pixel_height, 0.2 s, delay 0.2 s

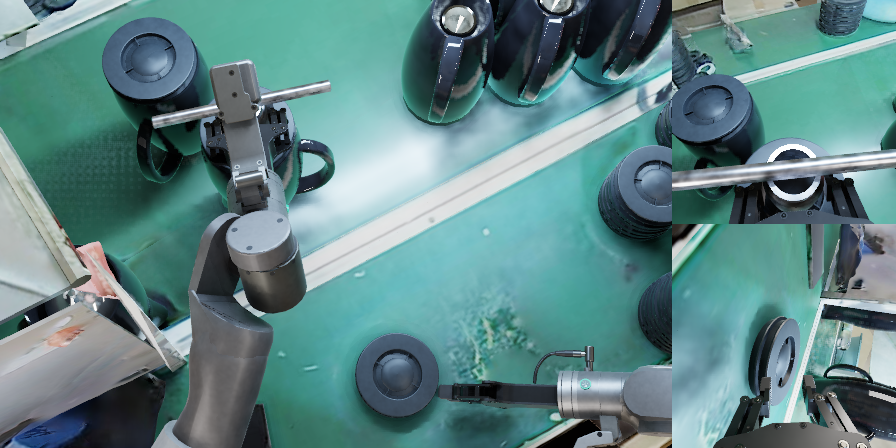R 151 1033 81, -91 42 7, -42 -91 3, 29. L -103 815 376, -15 54 83, 98 -1 19, 50. Camera 1087, 0 96 29, 100 0 0

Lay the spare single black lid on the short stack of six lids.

R451397048500500500499 L246115272500500500458
